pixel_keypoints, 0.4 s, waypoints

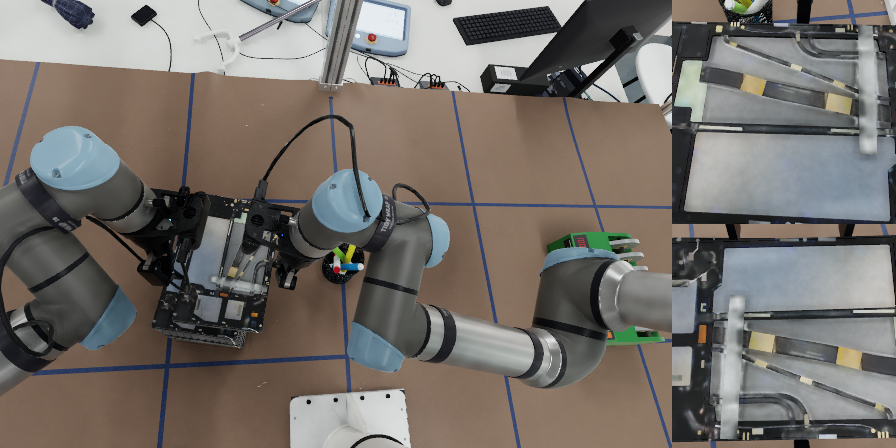R -105 75 755, -40 35 85, 10 -90 41, 0. L -276 54 740, 8 43 90, -9 90 -42, 88. Camera 980, 17 -37 -92

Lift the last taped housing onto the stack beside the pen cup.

R441540500421576499424561499 L300510509326593507342511507
